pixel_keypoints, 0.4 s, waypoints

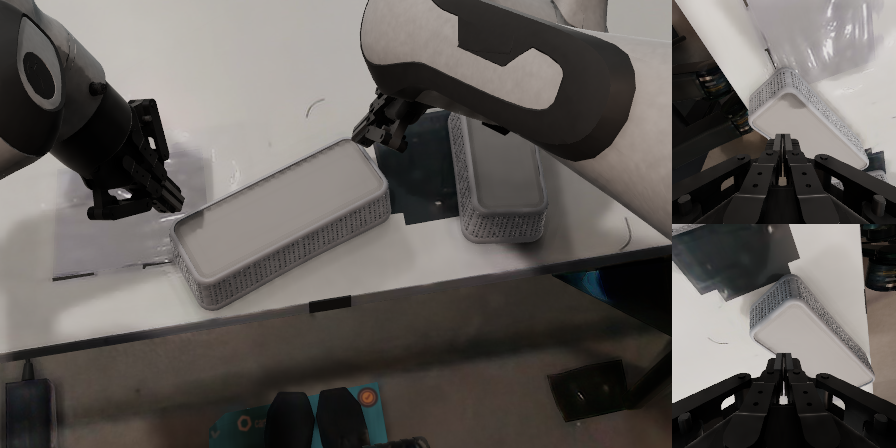R 33 -94 876, -44 39 81, -20 84 -51, 1. L -162 -27 828, 38 46 80, 21 -89 41, 1. Camera 863, 0 -47 -88

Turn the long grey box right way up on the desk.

R540422421505467445493484450 L344227561393357547382372551
